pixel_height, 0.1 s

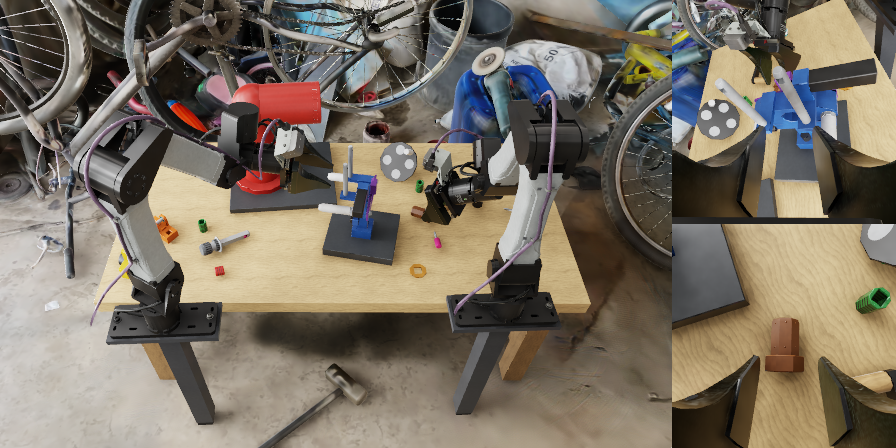R 226 962 891, -69 60 41, 50 -2 87, 51. L -17 784 821, 99 13 -5, -9 34 -94, 41. Camera 1402, 0 75 66, 100 0 0

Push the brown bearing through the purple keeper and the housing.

R430214426497503499499 L326174618500500500501
